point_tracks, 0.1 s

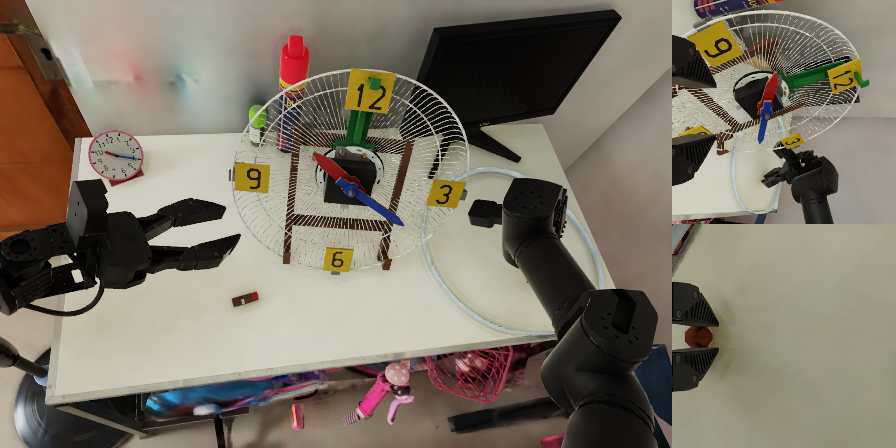R 439 113 1011, 31 65 69, 47 -74 48, 21. L -162 5 673, 74 -20 64, 50 80 -34, 45. Camera 893, 14 -46 -87
0: (537.1, 241.7, 0.928)
1: (535.3, 283.5, 1.001)
2: (540.3, 268.6, 1.021)
10: (140.6, 246.2, 0.596)
11: (234.0, 245.5, 0.662)
12: (215.1, 209.7, 0.684)

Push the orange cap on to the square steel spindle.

0: (537.7, 241.0, 0.926)
1: (537.0, 279.2, 1.005)
2: (539.5, 271.9, 1.014)
10: (140.5, 246.3, 0.596)
11: (234.0, 245.6, 0.662)
12: (215.0, 209.6, 0.684)
